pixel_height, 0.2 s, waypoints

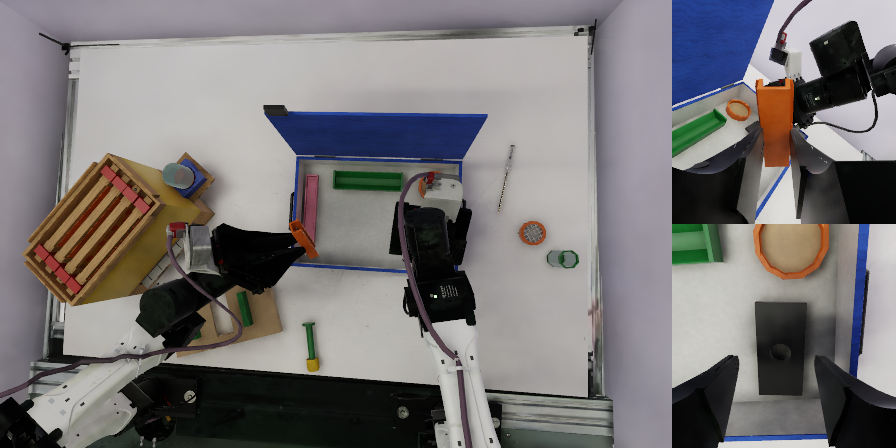R 55 811 27, 3 85 53, 99 4 -12, 65. L -155 653 7, 84 -17 52, 37 -50 -78, 22. Camera 896, -13 99 5, 99 13 0

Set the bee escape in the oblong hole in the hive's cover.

R425234070498502497499 L293243242499500499478
